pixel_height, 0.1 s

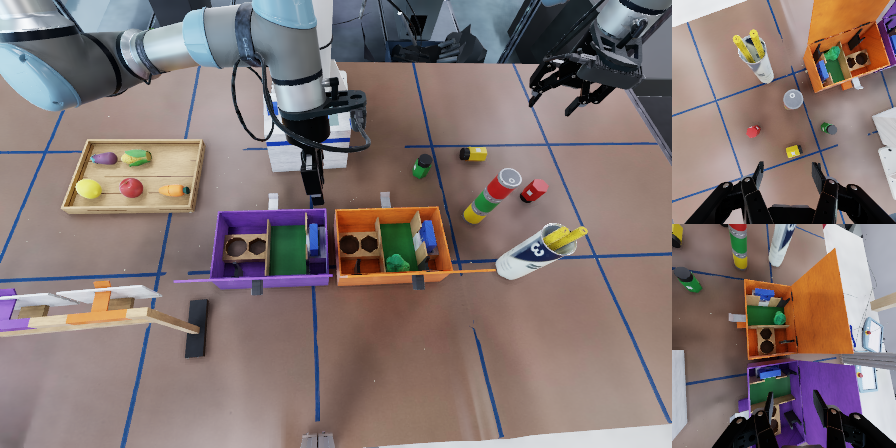R -8 514 316, 15 92 -35, 0 -36 -93, 61. L 487 477 518, 0 100 -1, -96 0 30, 75. Camera 793, 4 90 43, 100 -5 0

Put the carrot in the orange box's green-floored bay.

R274201204510501505500 L549108317500500500499
